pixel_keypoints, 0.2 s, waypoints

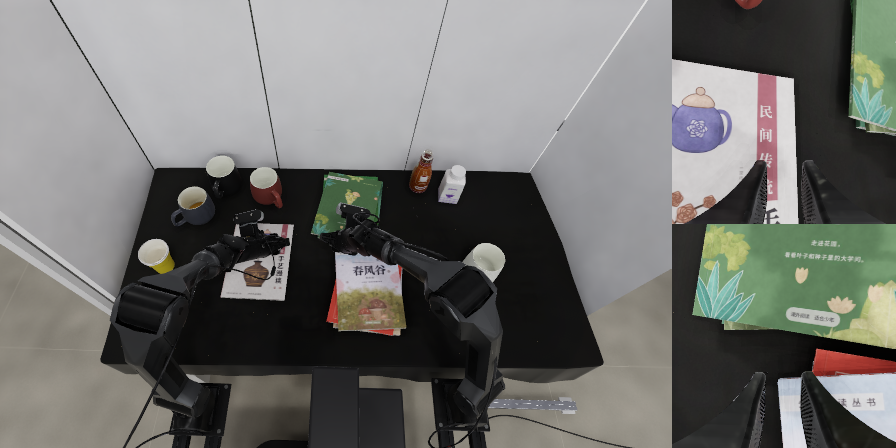R 11 53 1042, -25 11 96, 95 21 22, 19. L -157 50 1044, 38 -6 92, 91 -15 -38, 19. Camera 970, 1 -52 -85

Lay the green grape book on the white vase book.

R537504502518507504529512502 L435511507463501508453505505
